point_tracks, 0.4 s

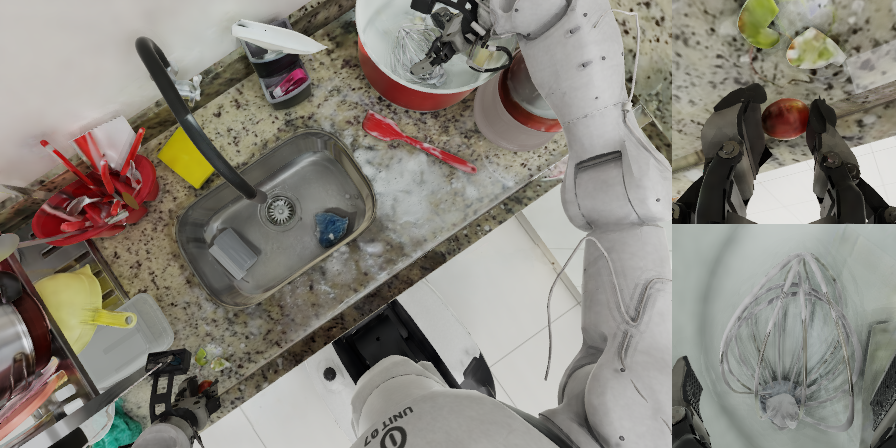R 178 -363 709, -58 -8 81, 43 -88 22, 119. L -263 331 692, -2 -6 100, 99 -16 1, 26. Camera 937, 0 -6 -100
0: (474.4, 26.5, 0.612)
1: (409.1, 75.2, 0.694)
2: (434.1, 24.0, 0.725)
10: (179.9, 426.2, 0.572)
11: (217.1, 385.8, 0.692)
12: (194.7, 389.5, 0.692)

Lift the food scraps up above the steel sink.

0: (482.8, 13.4, 0.577)
1: (413.1, 66.8, 0.659)
2: (439.6, 13.2, 0.690)
10: (178.2, 427.3, 0.568)
11: (214.9, 386.4, 0.688)
12: (193.6, 389.9, 0.687)
